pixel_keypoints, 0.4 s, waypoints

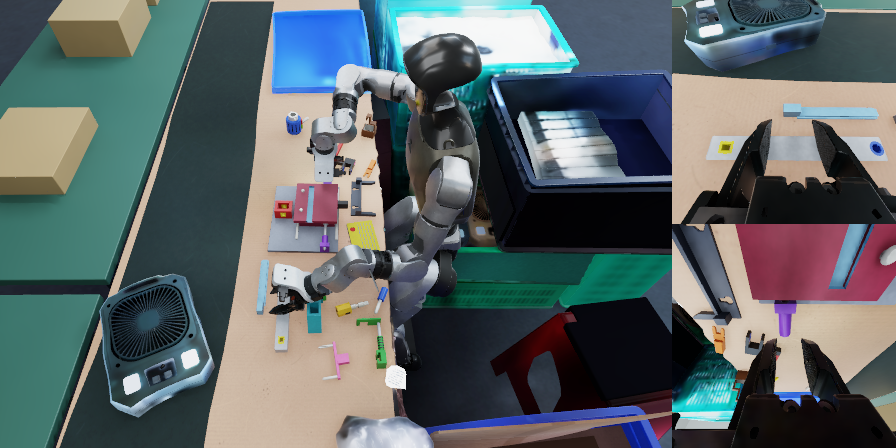R -26 -155 1238, 0 39 92, -100 -2 1, 25. L -143 172 1007, -80 38 47, -2 -79 61, 44. Camera 948, 0 -61 -79

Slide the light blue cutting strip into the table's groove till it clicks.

R489381500500417500480417500 L476587503436592503434634499
